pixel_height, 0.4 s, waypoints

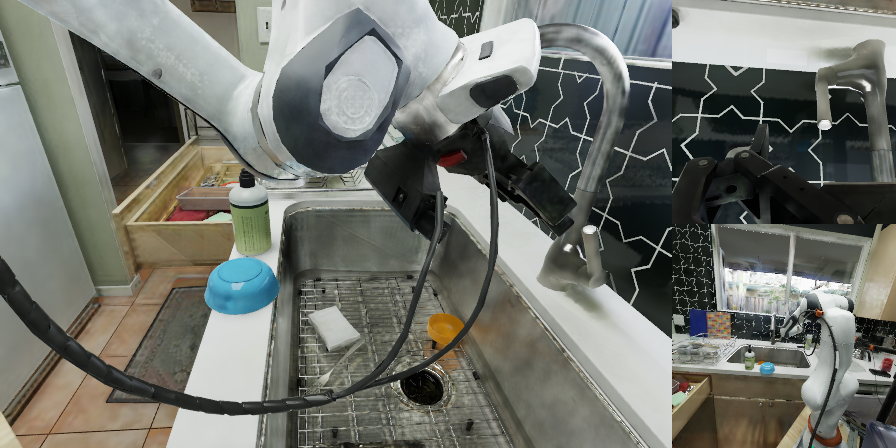R 230 175 375, 74 66 13, -20 3 98, 89. Camera 369, 1 46 89, 100 -2 0

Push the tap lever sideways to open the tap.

R564208200503503495500
